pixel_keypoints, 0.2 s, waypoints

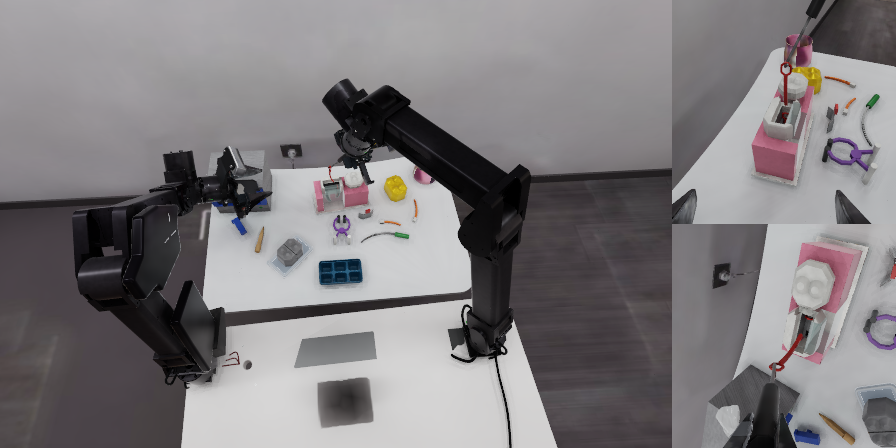R 25 -157 829, -14 6 99, 34 94 -1, 11. L -175 -98 872, 85 -19 48, 42 80 -42, 67. Camera 931, -2 -46 -89

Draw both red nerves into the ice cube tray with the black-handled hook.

R521373500510390500512402500 L376450500433461498421416502
